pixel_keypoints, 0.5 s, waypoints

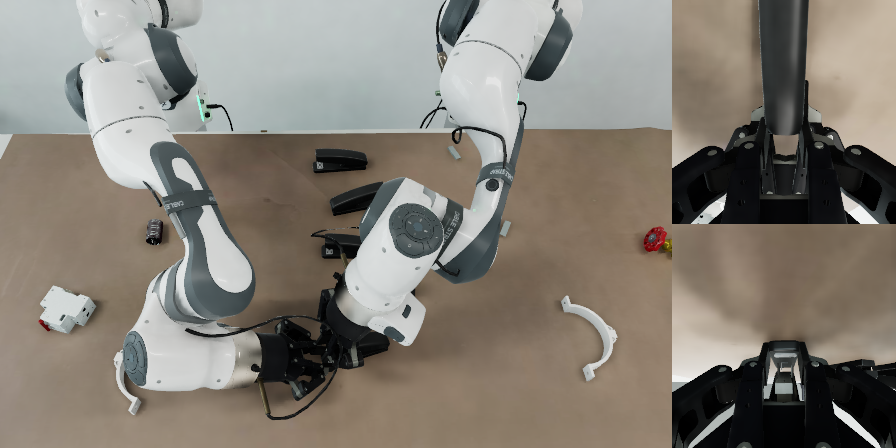R -15 234 908, 71 19 67, -31 -78 55, 29. L -17 206 868, -32 59 74, 30 81 -51, 26. Camera 891, 2 -58 -81

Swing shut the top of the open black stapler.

R435700499492711508488695490 L507641514489701519486686504
